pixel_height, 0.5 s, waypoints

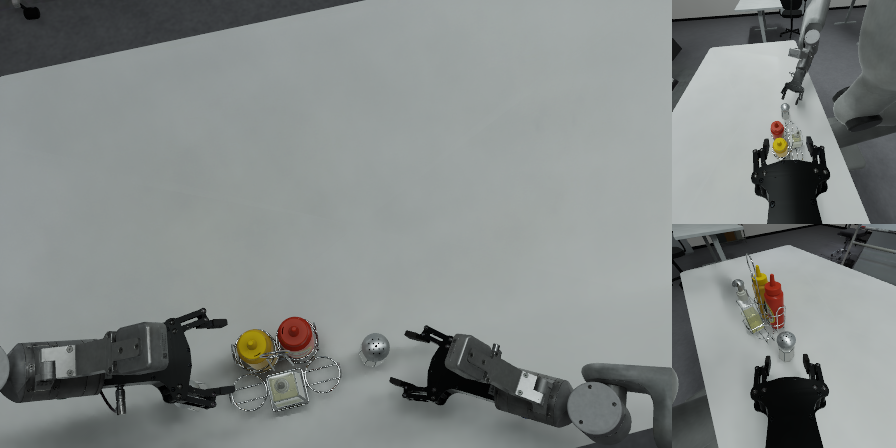R 102 948 88, -81 51 29, 34 0 94, 60. L -137 788 76, 81 58 13, 16 0 -99, 69. Camera 1030, 0 96 29, 100 0 0

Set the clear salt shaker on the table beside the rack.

R428365103499500500510 L216357242500500500501
